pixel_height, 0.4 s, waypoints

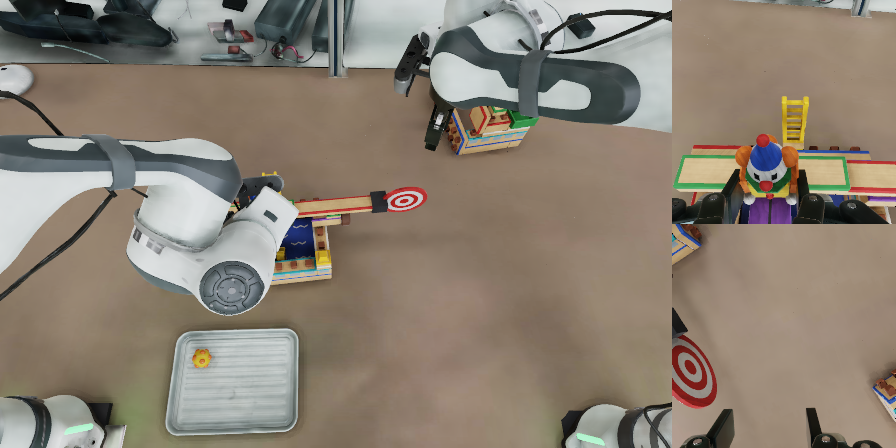R 204 663 541, 1 100 0, 38 0 92, 55. L -147 702 386, -8 72 68, 99 -1 13, 40. Camera 904, 0 89 45, 100 -1 0

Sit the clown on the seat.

R435135241500500500501 L261209197501499501460
